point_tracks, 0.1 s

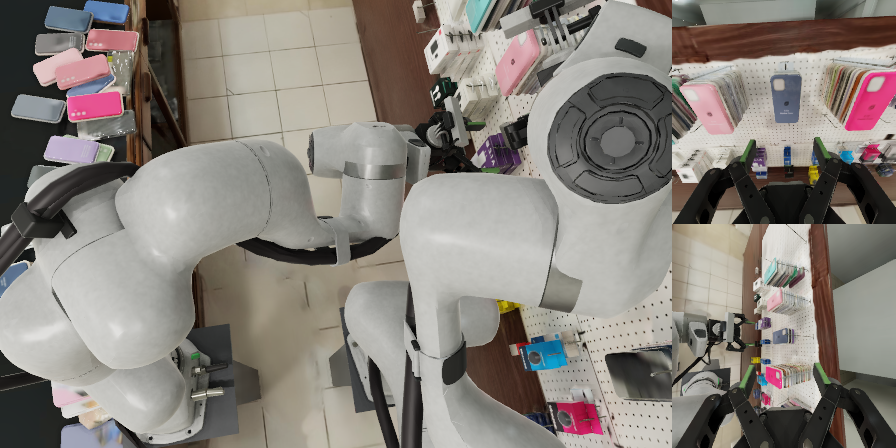R 278 -140 559, 37 -28 89, 84 -31 -44, 91. L 285 -139 875, 95 -7 30, 17 94 -30, 90. Camera 1423, 8 -32 -94
0: (580.4, 112.7, 0.453)
1: (523.5, 124.7, 0.584)
2: (623.1, 85.2, 0.535)
10: (432.5, 150.4, 0.838)
11: (498.1, 175.8, 0.858)
12: (482.3, 122.8, 0.891)

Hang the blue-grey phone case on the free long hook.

0: (580.4, 112.5, 0.453)
1: (523.5, 124.6, 0.584)
2: (623.1, 85.2, 0.535)
10: (427.0, 152.9, 0.835)
11: (492.8, 179.6, 0.854)
12: (477.8, 126.3, 0.889)
